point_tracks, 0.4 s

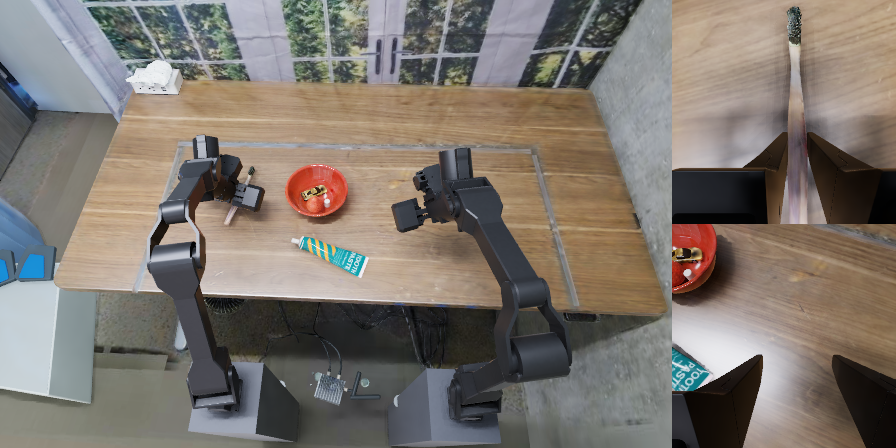R 200 -36 914, -16 -2 99, 95 -27 15, 52. L -264 -74 1086, 13 11 99, 95 26 -16, 12. Camera 934, -1 -49 -87
0: (447.5, 206.7, 0.795)
1: (410.0, 212.3, 0.908)
2: (439.4, 203.8, 0.919)
10: (218.5, 187.7, 0.968)
11: (242.7, 197.9, 1.084)
12: (231.9, 195.0, 1.089)

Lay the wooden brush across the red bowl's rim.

0: (447.5, 206.7, 0.795)
1: (409.8, 212.4, 0.908)
2: (439.5, 203.7, 0.919)
10: (213.8, 167.6, 0.902)
11: (239.2, 181.0, 1.017)
12: (232.3, 178.2, 1.021)
